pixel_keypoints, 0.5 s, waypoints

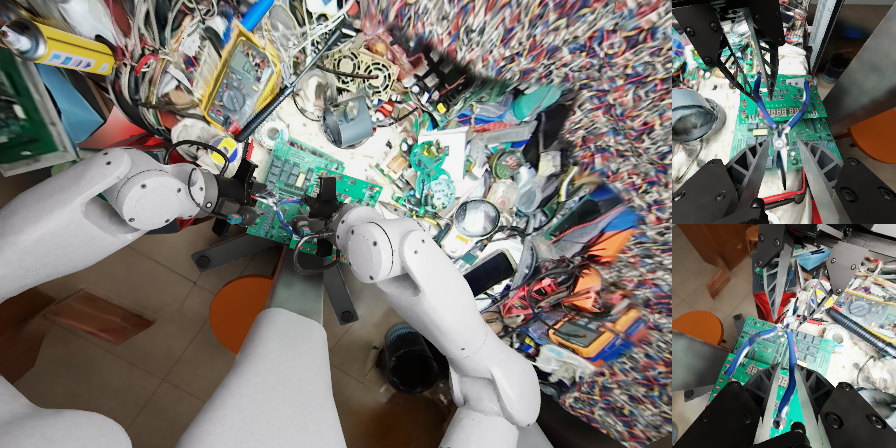R -64 -35 641, -54 -29 79, 6 -95 -31, 14. L -134 -44 648, 50 1 87, -45 86 25, 32. Camera 770, 2 31 -95

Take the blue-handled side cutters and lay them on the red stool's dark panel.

R501500500467480497467466504 L382459500429473494434459506
